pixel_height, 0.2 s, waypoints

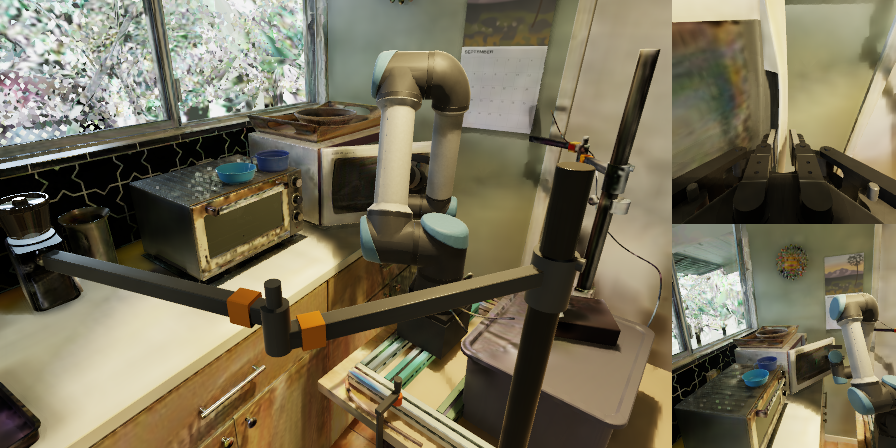R 334 476 1380, 57 38 73, 79 0 -62, 14. Camera 642, 0 42 91, 100 0 0

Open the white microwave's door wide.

R429184168500504499501
